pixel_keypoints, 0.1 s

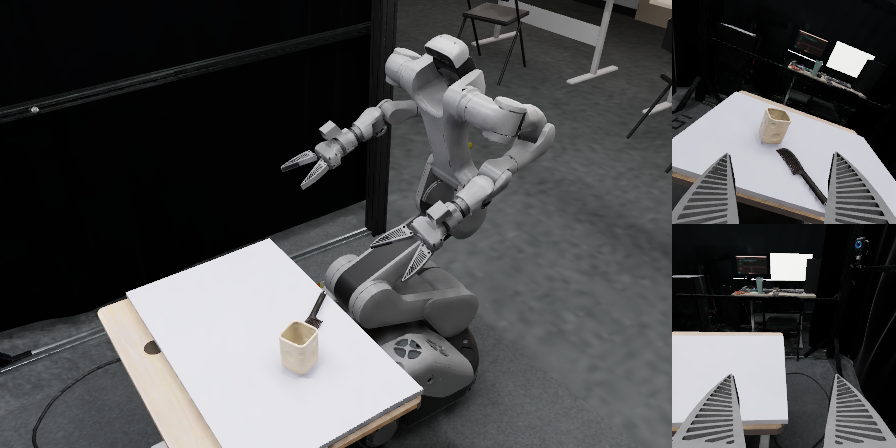R -137 -154 2110, -79 57 -21, -53 -48 69, 119. L 143 104 1758, -79 58 -20, -61 -68 41, 119. Base. Camera 1309, 0 -83 -56

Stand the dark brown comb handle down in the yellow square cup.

R487399500 L586518500 B508500500
